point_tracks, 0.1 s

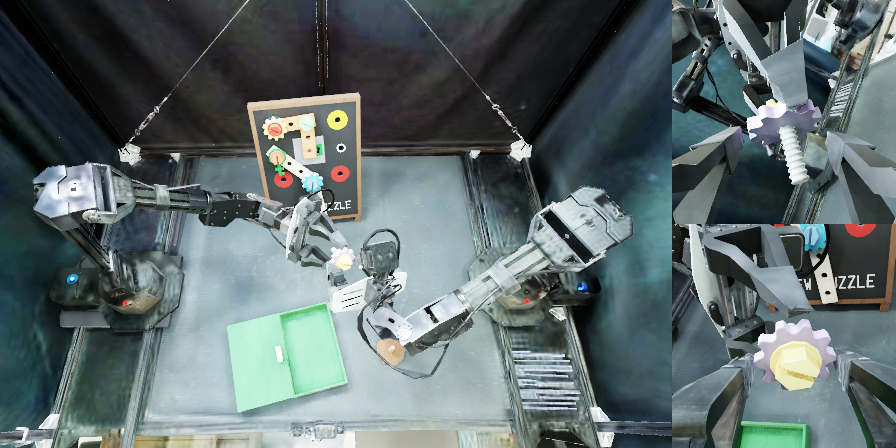R 14 76 761, -45 -48 75, 89 -17 42, 53. L 5 62 770, 88 43 -22, -19 74 65, 57. Camera 962, 0 -44 -90
0: (375.1, 300.5, 0.671)
1: (326.7, 266.3, 0.746)
2: (359.3, 258.3, 0.777)
10: (287.8, 229.5, 0.797)
11: (334.8, 267.8, 0.795)
12: (342.4, 241.5, 0.745)

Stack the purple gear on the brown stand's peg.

0: (375.3, 299.3, 0.672)
1: (336.7, 262.9, 0.755)
2: (351.1, 259.4, 0.769)
10: (289.4, 237.5, 0.796)
11: (335.7, 277.0, 0.793)
12: (343.3, 251.2, 0.741)
